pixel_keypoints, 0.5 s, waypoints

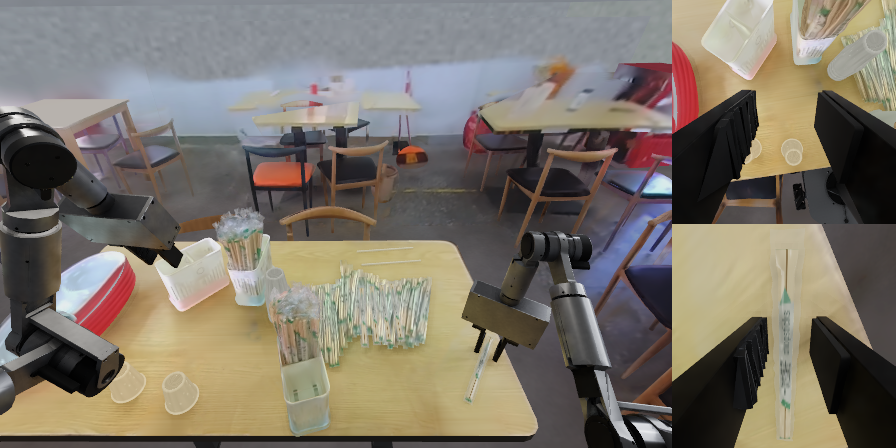R 343 283 723, 0 83 56, 83 31 -46, 30. L -322 60 593, 8 54 84, 99 8 -14, 41. Base. Camera 660, -1 -83 -56

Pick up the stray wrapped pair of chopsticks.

R665635504640680502660695506 L287496500342551501314546499 B500500500
